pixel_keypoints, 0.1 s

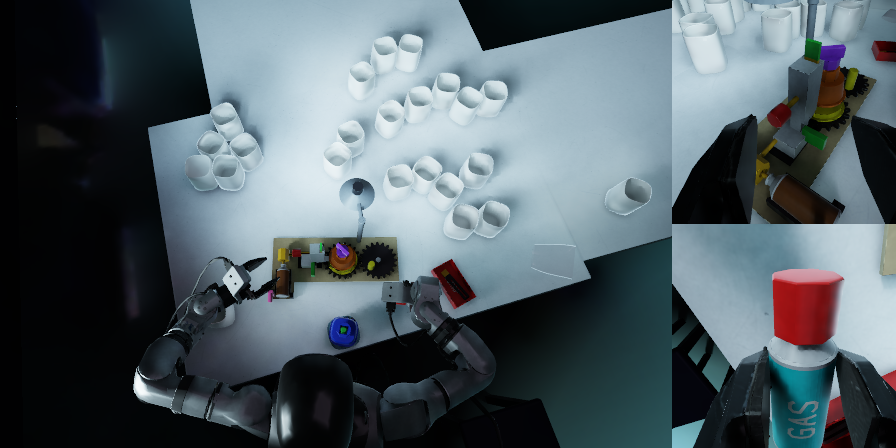R 200 198 1083, 0 31 95, 12 -95 31, 34. L -159 110 997, 78 -46 43, 59 76 -27, 52. Camera 1150, 0 -33 -94

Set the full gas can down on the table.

R584604492575622497575610487 L389608500441584501427553499
